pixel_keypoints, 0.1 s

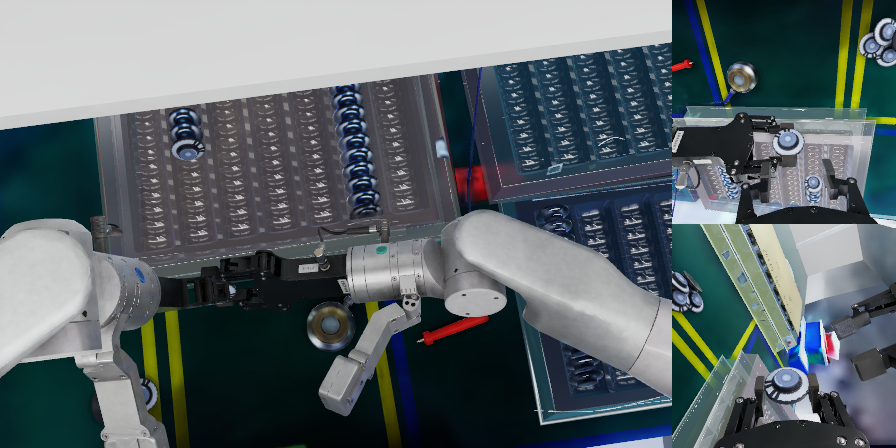R -116 65 866, -98 10 20, -22 -52 -83, 39. L -141 70 793, 18 10 98, -98 15 16, 49. Camera 1021, 0 -22 -98

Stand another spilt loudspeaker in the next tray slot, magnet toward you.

R499581501394618493380575510 L307613503321622503394605503
